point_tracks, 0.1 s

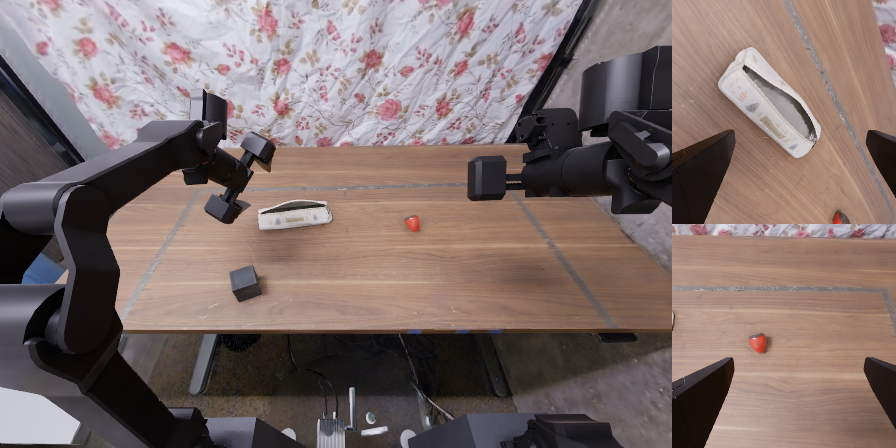R 286 -73 440, 0 -9 100, 100 -4 0, 86. L -180 -85 590, 17 11 98, 50 -87 1, 85. Camera 545, -1 -69 -73
0: (566.7, 174.3, 0.320)
1: (472.8, 182.6, 0.440)
2: (535.1, 180.3, 0.439)
10: (226.4, 170.5, 0.473)
11: (268.7, 167.0, 0.591)
12: (245.4, 206.8, 0.590)

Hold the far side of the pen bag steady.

10: (236.0, 173.5, 0.509)
11: (271.9, 169.9, 0.629)
12: (257.7, 210.7, 0.621)
